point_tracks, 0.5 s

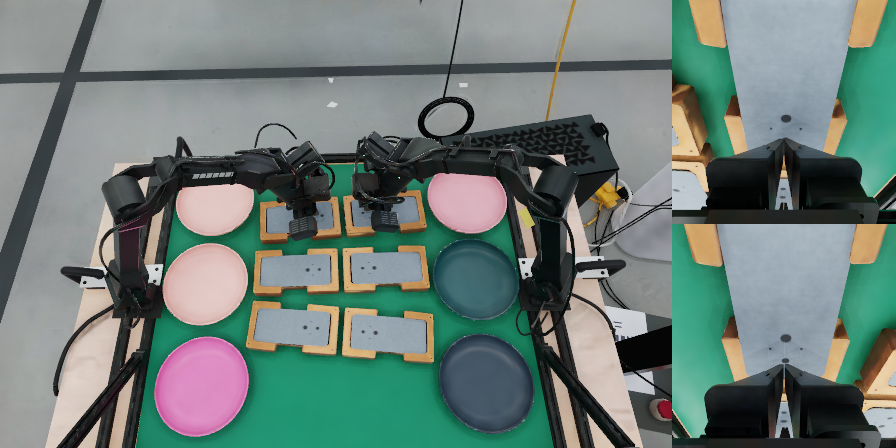R 79 -40 1051, -37 42 83, 8 90 -42, 0. L -53 -28 1049, 40 37 84, -9 -90 44, 0. Camera 989, -2 -42 -91
0: (392.0, 183.1, 0.952)
1: (367.9, 203.9, 1.055)
2: (368.9, 211.2, 1.047)
10: (290.1, 191.4, 0.949)
11: (314.1, 208.9, 1.054)
12: (314.7, 216.2, 1.045)

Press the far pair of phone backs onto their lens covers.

0: (428.8, 157.0, 0.862)
1: (396.0, 167.6, 0.982)
2: (402.3, 206.1, 0.940)
10: (252.4, 166.6, 0.859)
11: (282.6, 172.9, 0.981)
12: (284.5, 211.5, 0.938)
